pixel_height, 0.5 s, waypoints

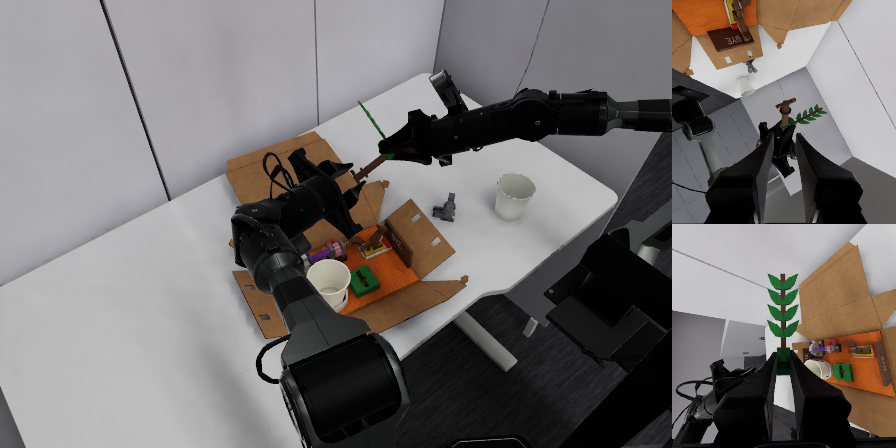R 87 588 654, -87 45 19, 49 84 25, 15. L 24 584 582, 56 33 76, -60 -48 64, 26. Camera 879, 0 76 64, 100 0 0

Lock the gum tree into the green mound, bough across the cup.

R382184231515498465485 L338191295514510539501
